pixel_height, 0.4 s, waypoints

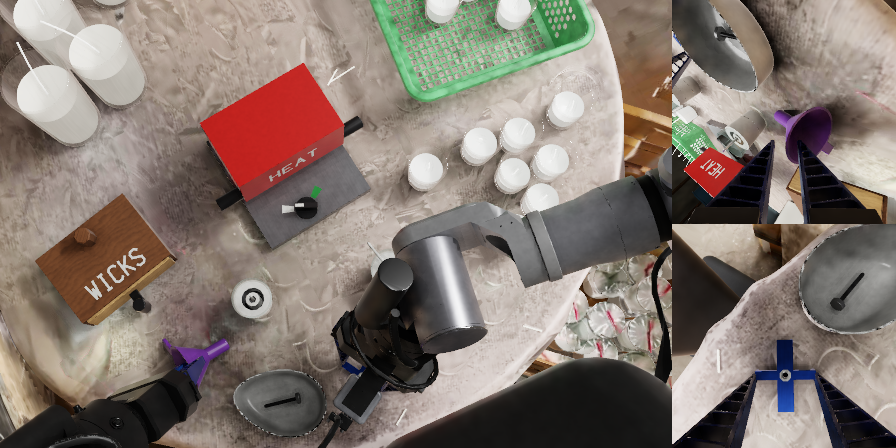R 37 1029 12, -24 90 -36, -83 0 56, 60. L -178 987 20, 38 82 42, -82 52 -26, 25. Camera 1044, 0 98 20, 100 0 0

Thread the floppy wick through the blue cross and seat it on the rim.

R368372038500500501493 L184372082500500500501
